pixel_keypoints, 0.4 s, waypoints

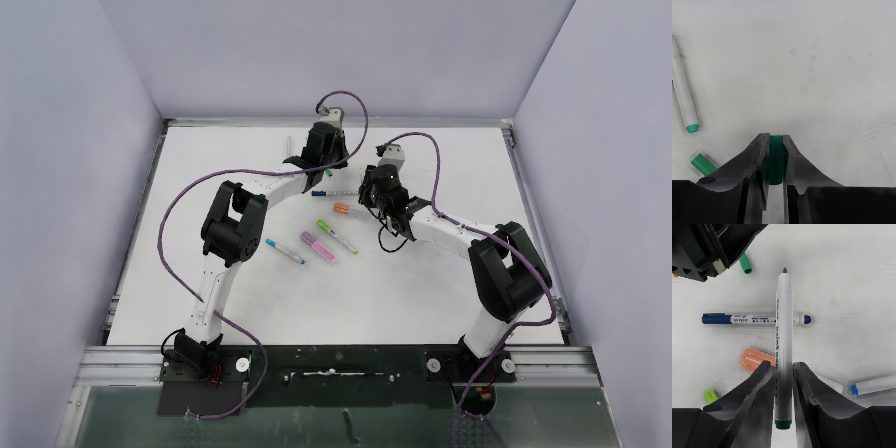R 79 -93 1016, -22 -49 84, 96 6 29, 11. L 22 -203 1112, 39 -47 79, 92 11 -39, 11. Camera 954, 1 -50 -87

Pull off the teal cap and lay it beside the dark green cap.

R543482517534452523541452515 L494412504514399512508395506
